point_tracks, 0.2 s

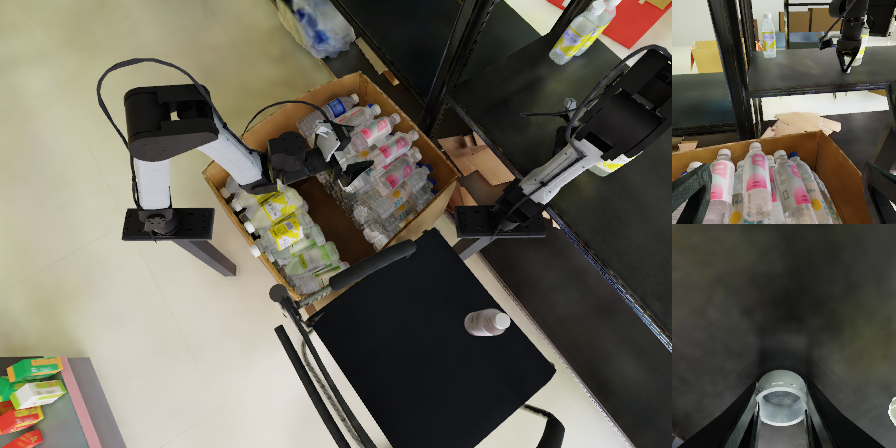R 570 -167 919, -1 35 94, 100 2 1, 31. L 51 -179 834, 89 -36 28, 43 85 -30, 97. Camera 829, 0 -33 -94
0: (593.2, 130.1, 0.806)
1: (551.1, 157.9, 0.919)
2: (571.0, 158.3, 0.919)
10: (310.6, 162.4, 0.801)
11: (369.9, 166.8, 0.817)
12: (346.9, 126.6, 0.851)

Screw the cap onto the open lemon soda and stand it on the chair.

0: (594.0, 128.2, 0.802)
1: (552.4, 156.4, 0.914)
2: (570.8, 156.7, 0.915)
10: (310.5, 162.4, 0.801)
11: (369.9, 167.0, 0.817)
12: (346.8, 126.4, 0.851)
